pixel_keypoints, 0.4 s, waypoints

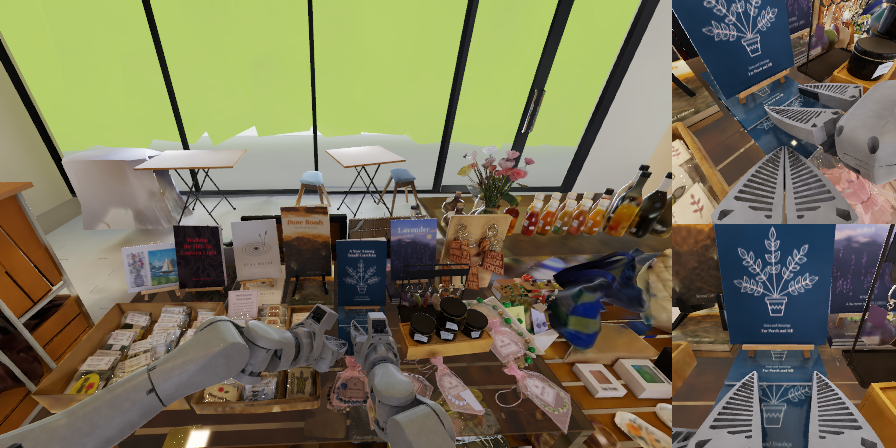R 93 296 796, -2 -3 100, 100 -2 2, 71. L 20 331 737, 47 34 81, 75 33 -58, 0. Base. Camera 675, 0 -87 -50

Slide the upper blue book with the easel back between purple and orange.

R537669525514642521547641521 L484684500510686500504680500 B500500500
